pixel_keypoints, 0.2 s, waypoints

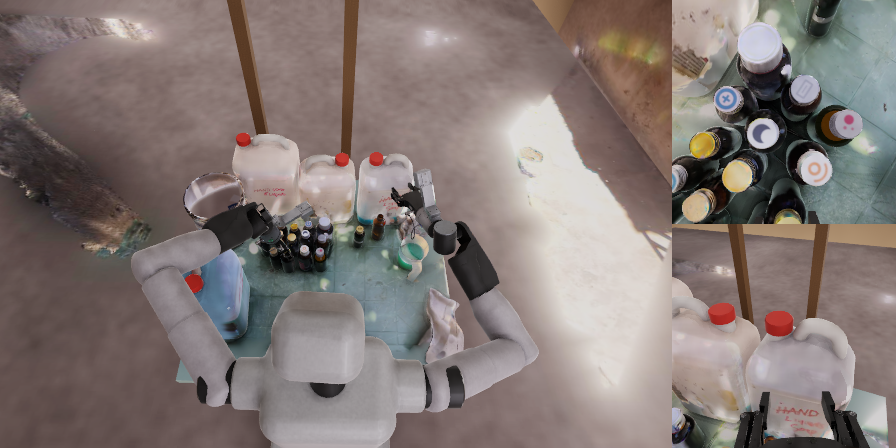R 210 -110 1237, -31 -55 77, 95 -27 18, 49. L -171 95 1359, 20 41 89, 57 69 -45, 43. Camera 1310, 1 -55 -84

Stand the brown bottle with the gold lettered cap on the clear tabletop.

R584478501555453500577443501 L440522504456554502445531505
